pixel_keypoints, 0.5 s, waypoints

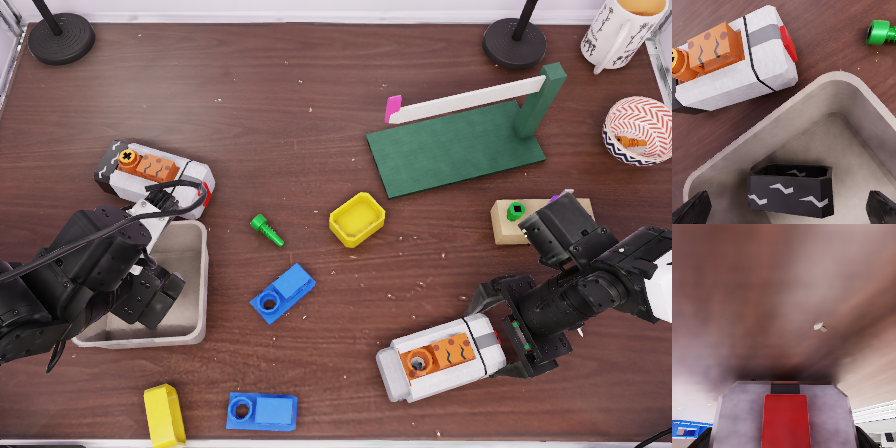R 192 154 686, -51 53 68, 36 85 -39, 75. L -246 43 671, 5 -19 98, 82 57 7, 93. Camera 723, 0 -43 -90

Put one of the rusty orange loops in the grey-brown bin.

R722618500639649489658707512 L241582425335586440252502440
